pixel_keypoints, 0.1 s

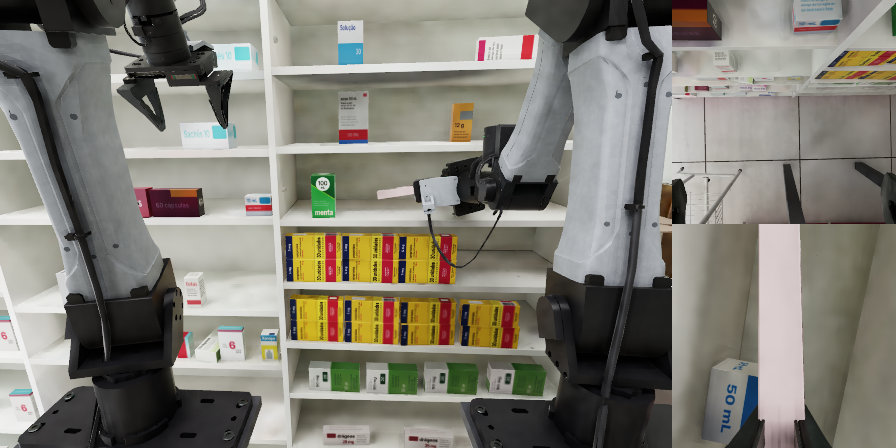R 225 -82 711, -25 -14 96, -20 -96 -19, 14. L -224 -161 517, 5 75 66, 100 -1 -6, 98. Camera 173, -2 -96 -26

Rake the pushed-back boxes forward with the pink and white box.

R663448481624453484622435486
